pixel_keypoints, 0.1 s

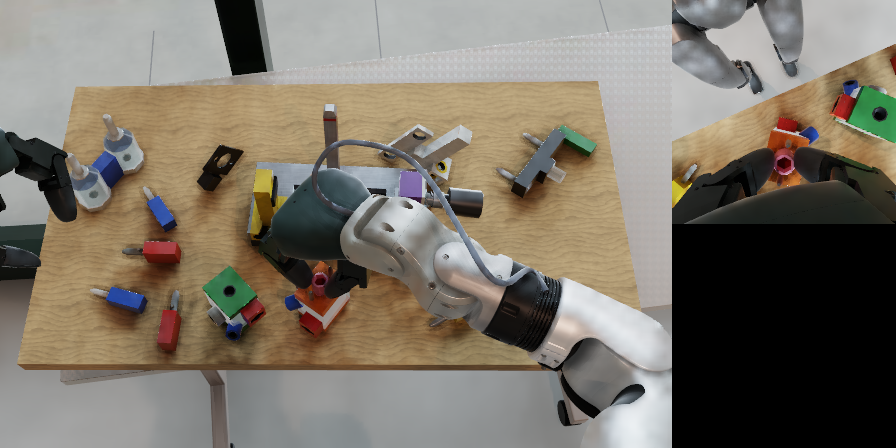R -16 56 700, -4 70 71, -91 -32 26, 13, tips -25 69 122, -23 89 119, -53 37 50. L -239 9 629, 60 64 48, 38 -76 53, 41, tips 20 56 120, 22 104 118, 49 35 46. Camera 803, -3 -46 -89

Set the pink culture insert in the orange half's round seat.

R487451504494595507474584502i500500500 L116368500239473502193562498t500500500i500500500
